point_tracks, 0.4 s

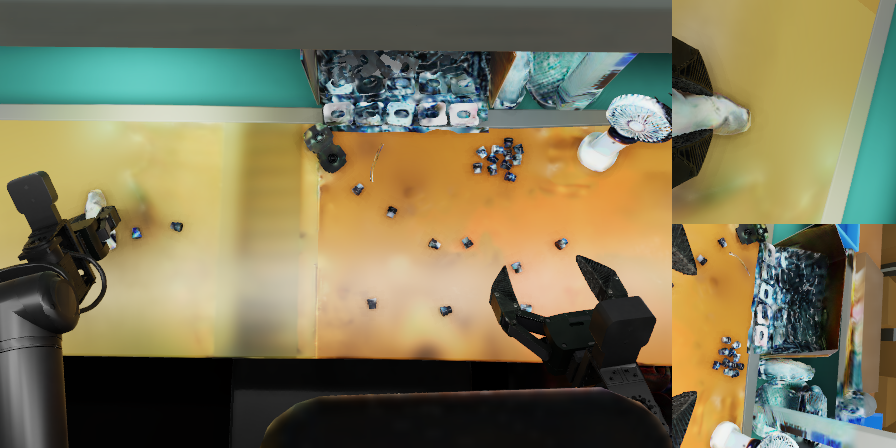R 264 39 762, -11 -69 72, 99 -14 3, 95. L -415 -14 988, -18 -33 93, 94 -32 7, 31. Camera 988, 0 -19 -98
0: (572.1, 327.8, 0.676)
1: (492.7, 259.7, 0.760)
2: (577.5, 247.7, 0.763)
10: (78.3, 240.7, 0.877)
11: (108.9, 211.3, 0.990)
12: (80.0, 220.7, 0.986)

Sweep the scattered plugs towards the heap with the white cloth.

10: (102.3, 250.9, 0.874)
11: (114.9, 225.2, 0.986)
12: (104.6, 231.2, 0.984)
